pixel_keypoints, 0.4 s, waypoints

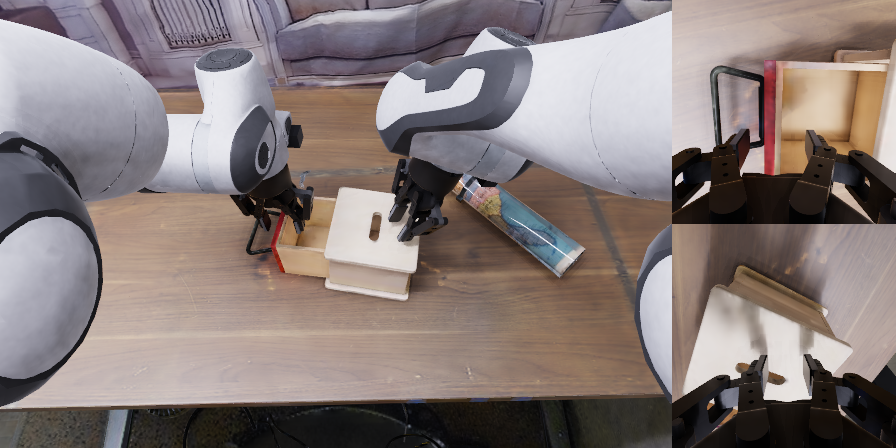R 107 -1 790, -29 63 72, 30 77 -56, 33. L -93 -1 845, 13 60 79, 98 7 -21, 50. Camera 792, 0 -57 -82

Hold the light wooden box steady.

R597427523559481523572522522 L433435529470503527430499528
